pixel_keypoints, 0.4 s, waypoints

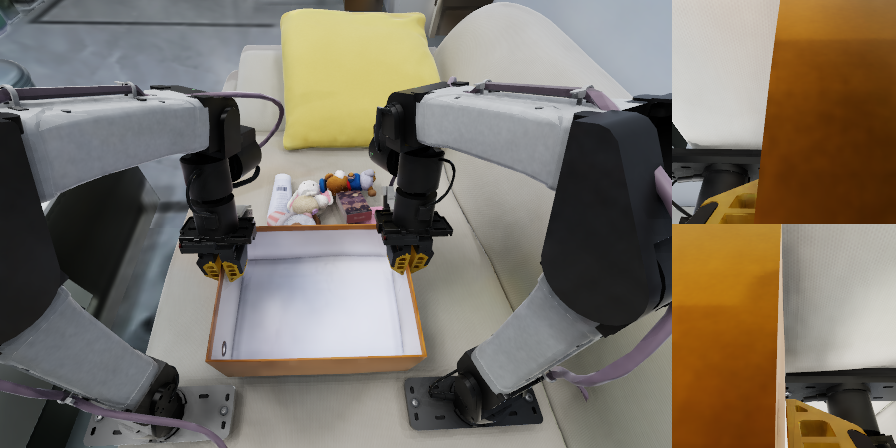R 111 68 506, -1 86 51, 100 -2 5, 3. L -170 78 494, -2 86 52, 100 -2 6, 3. Camera 556, 2 -58 -81

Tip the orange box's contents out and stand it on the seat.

R576468536563568523573567522 L385479547402580527391580527
